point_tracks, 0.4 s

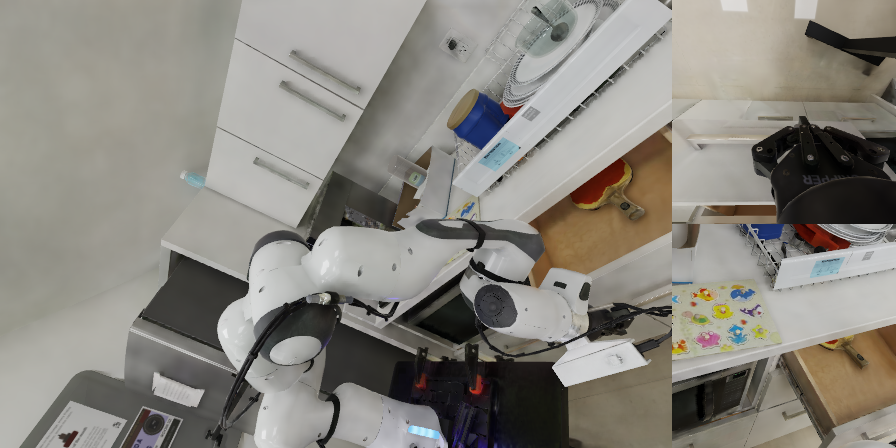R 561 209 647, 90 23 36, -42 60 68, 0. Camera 567, -89 -43 -16
0: (580.1, 322.0, 0.604)
1: (623.5, 327.1, 0.640)
2: (613.3, 330.9, 0.654)

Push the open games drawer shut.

0: (581.7, 312.0, 0.614)
1: (623.6, 315.9, 0.653)
2: (613.4, 319.8, 0.667)
